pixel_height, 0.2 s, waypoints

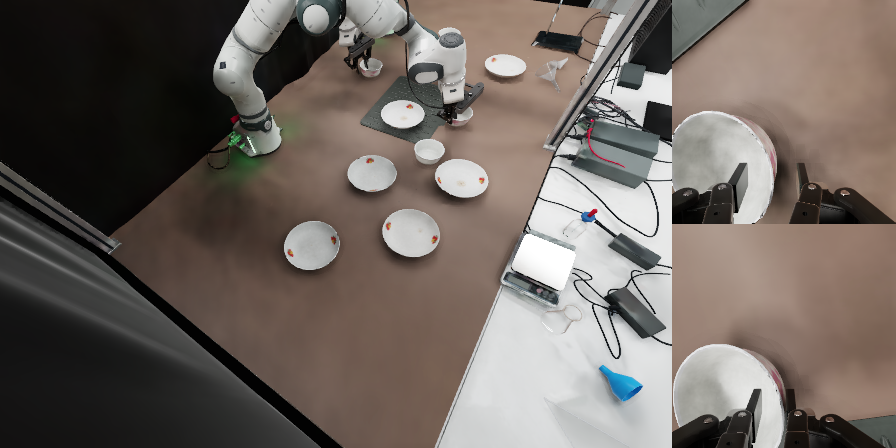R 401 815 1015, 26 95 16, -74 31 -59, 22. L 61 811 1412, 23 97 12, -86 26 -44, 44. Camera 860, -7 83 55, 100 8 0

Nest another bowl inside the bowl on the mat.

R452118047500500500499 L362069051500500500501
